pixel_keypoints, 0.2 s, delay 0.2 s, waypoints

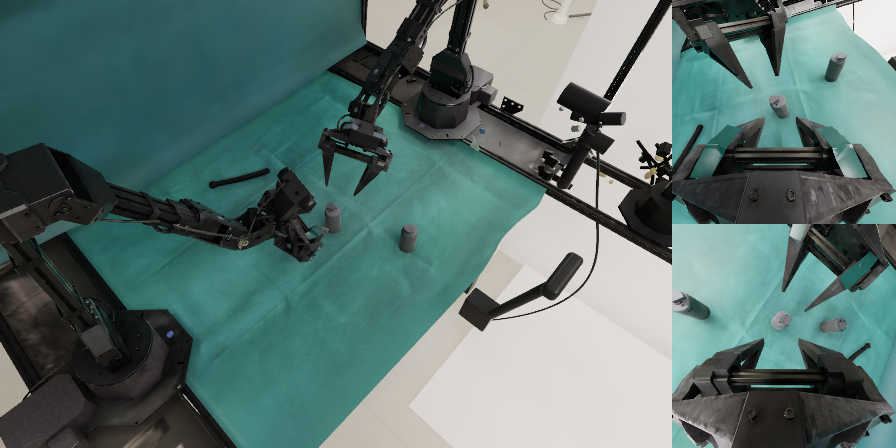R 13 -81 922, -32 88 34, -95 -31 -9, 60. L -42 -9 880, 61 -12 78, 59 72 -35, 53. Camera 775, 0 -60 -80

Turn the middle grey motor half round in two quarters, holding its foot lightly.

R546372549533459517501429530 L441459473488496482471448486
